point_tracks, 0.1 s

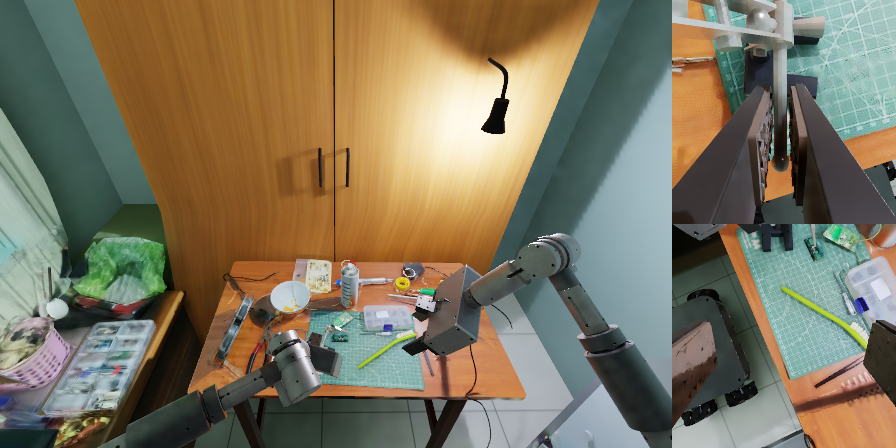R 167 225 668, -43 58 69, 41 -56 72, 78. L -50 342 795, 13 48 87, 95 19 -25, 8. Base. Camera 808, 0 -79 -61
0: (455.3, 308.7, 0.585)
1: (410.3, 351.5, 0.632)
2: (421.1, 313.8, 0.703)
10: (305.8, 355.6, 0.691)
11: (321.3, 363.2, 0.791)
12: (310.8, 359.9, 0.798)
base: (0.000, 0.000, 0.000)

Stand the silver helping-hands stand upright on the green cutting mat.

0: (455.3, 308.7, 0.584)
1: (410.3, 351.5, 0.632)
2: (421.1, 313.9, 0.703)
10: (306.1, 355.1, 0.691)
11: (326.2, 364.2, 0.788)
12: (306.5, 357.9, 0.801)
